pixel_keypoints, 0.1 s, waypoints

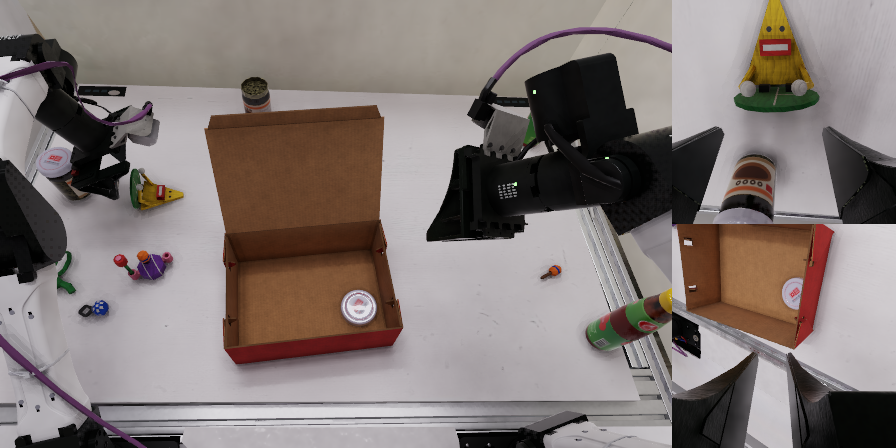R 133 7 520, -54 8 84, 84 5 54, 24. L -395 -91 756, 34 44 83, 12 86 -50, 86. Camera 702, 4 -51 -86

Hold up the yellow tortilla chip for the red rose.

R694493500593507502616509498 L239376526291466526298402520
